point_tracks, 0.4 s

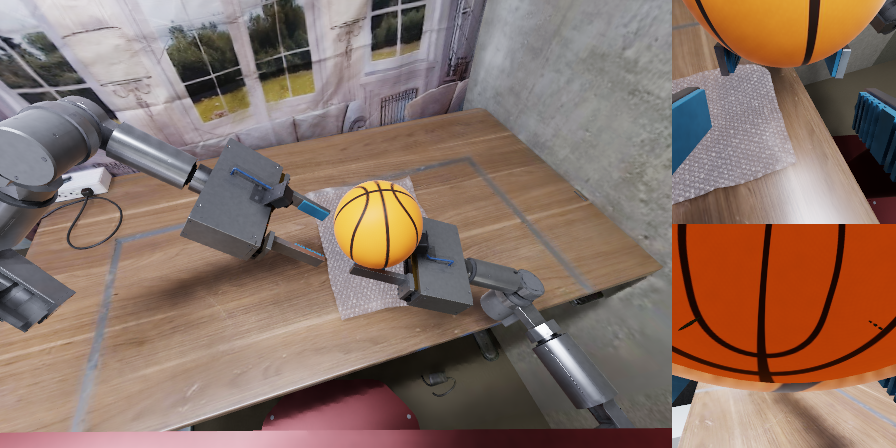R 39 33 446, -96 -23 -16, 9 -78 61, 74. L -29 15 432, 81 41 41, -8 78 -63, 74. Base. Head 0 52. Camera 620, -1 -62 -78
0: (432.0, 262.1, 0.466)
1: (360.1, 272.6, 0.417)
2: (362.2, 221.5, 0.475)
10: (239.9, 197.9, 0.383)
11: (312.5, 261.2, 0.403)
12: (320.1, 210.5, 0.462)
base: (0.000, 0.000, 0.000)
head: (0.000, 0.899)

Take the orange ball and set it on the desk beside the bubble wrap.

0: (468.7, 269.9, 0.455)
1: (401.6, 287.4, 0.403)
2: (394.4, 232.9, 0.461)
10: (299.0, 216.0, 0.362)
11: (374.4, 277.8, 0.386)
12: (370.4, 222.7, 0.445)
